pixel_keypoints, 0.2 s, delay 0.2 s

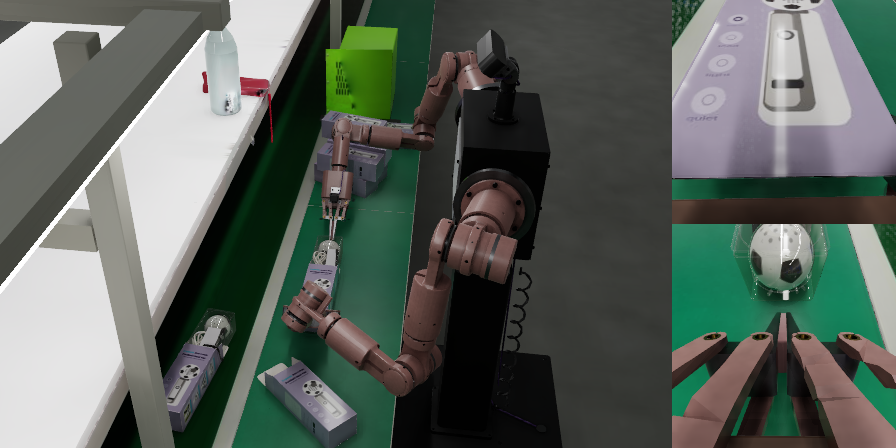R -11 34 2182, -10 98 -18, -99 -8 12, 0. L -54 226 1919, 11 6 99, 99 8 -11, 78. Camera 1291, 0 -83 -56

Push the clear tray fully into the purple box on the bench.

R499460488499521488492520488 L472637500497635500461629500
